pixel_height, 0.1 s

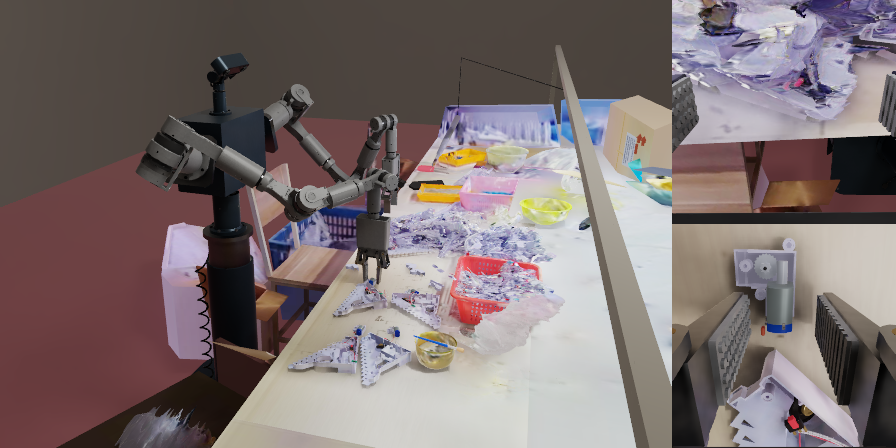R 111 819 1765, 0 100 0, 93 0 -38, 33. L 199 735 2176, 2 100 1, -34 2 -94, 81. Camera 848, 0 34 94, 100 0 0

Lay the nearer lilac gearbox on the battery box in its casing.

R372278026500500501503 L391209113500500500500
